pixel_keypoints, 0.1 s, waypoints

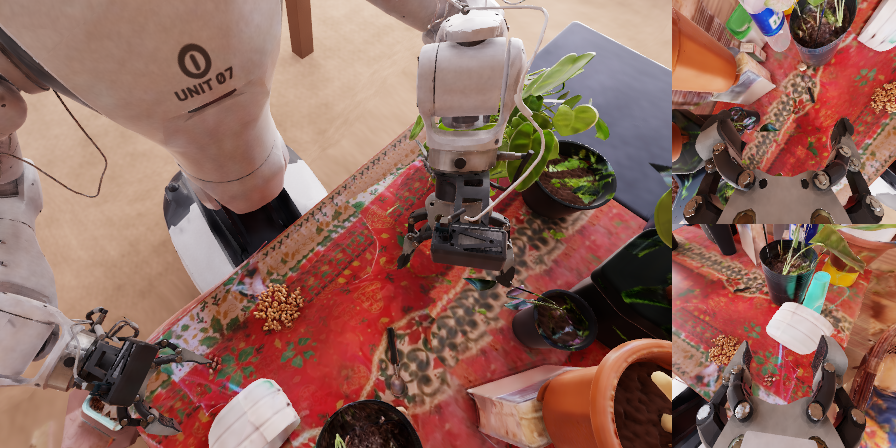R -208 251 497, 86 43 28, -28 85 -44, 87. L 157 70 460, 6 93 36, -94 -8 34, 120. Camera 734, 0 -42 -91

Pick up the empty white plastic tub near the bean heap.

R270717502370692503343804504 L592486494536589514639623504
